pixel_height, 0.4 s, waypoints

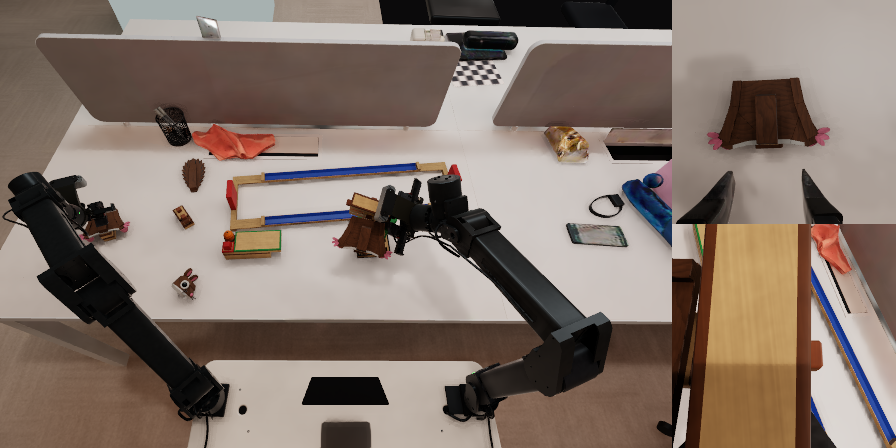R 124 700 466, -66 59 46, 28 -38 88, 31. L -620 795 498, -19 87 45, 94 2 35, 43. Camera 915, 2 85 53, 100 -2 0

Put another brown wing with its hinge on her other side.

R382215215500500500469 L091222107502501498501
